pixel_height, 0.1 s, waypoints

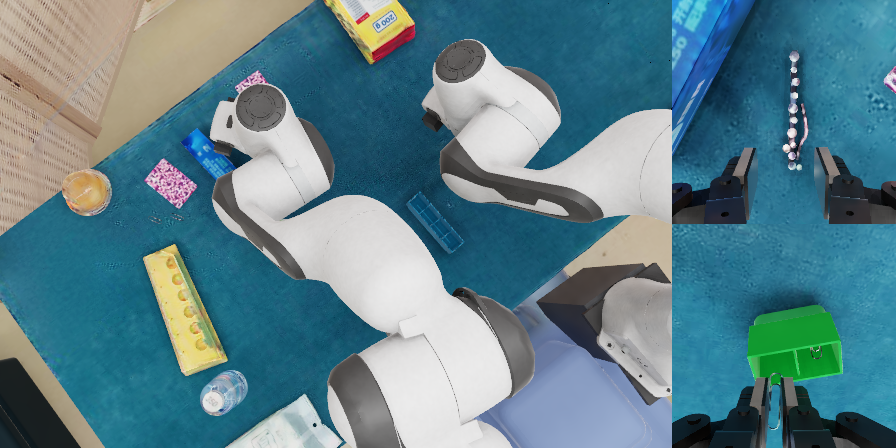R 267 1123 228, 33 92 -21, 62 -4 79, 7. L -125 1173 246, -6 100 1, 26 0 97, 32. Camera 1224, -1 100 10, 100 1 0

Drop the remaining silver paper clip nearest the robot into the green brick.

R494160098494496498493 L271153031499503499501
